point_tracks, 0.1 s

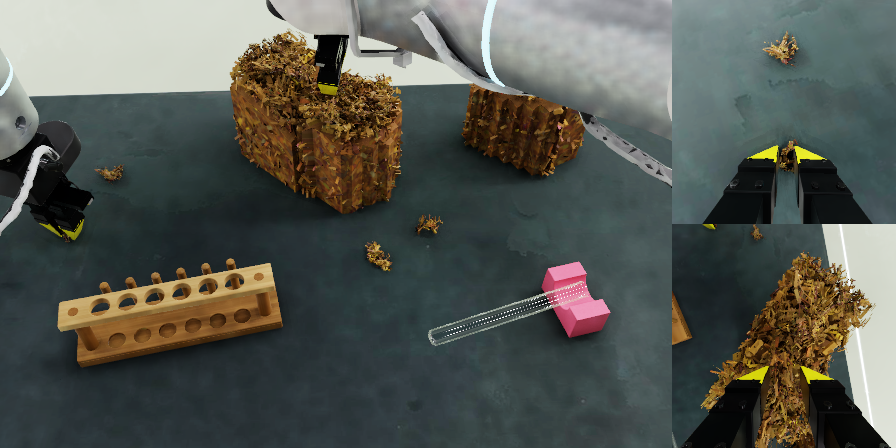R -4 -192 855, -7 55 83, 16 -82 55, 31. L -370 7 906, 7 56 82, 94 23 -23, 13. Camera 692, -3 -66 -75
0: (340.0, -1.6, 0.754)
1: (329.8, 89.6, 0.840)
2: (336.4, 62.1, 0.869)
10: (26.5, 174.4, 0.807)
11: (76.5, 231.8, 0.902)
12: (56.1, 226.2, 0.910)

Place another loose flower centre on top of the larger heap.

0: (346.9, -15.7, 0.721)
1: (333.1, 80.0, 0.808)
2: (343.1, 51.8, 0.836)
10: (26.5, 174.4, 0.807)
11: (72.6, 230.7, 0.904)
12: (60.2, 227.3, 0.909)
